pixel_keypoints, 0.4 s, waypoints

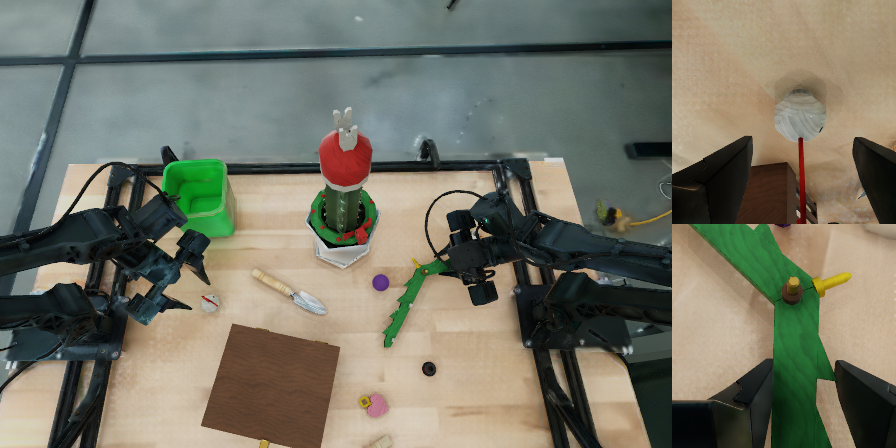R 225 85 847, -61 29 74, -24 -96 18, 33. L -276 138 792, 44 59 68, 49 -79 36, 52. Camera 843, 1 -41 -91

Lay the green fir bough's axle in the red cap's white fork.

R676519324613542352608511336 L320565397371585432338630435
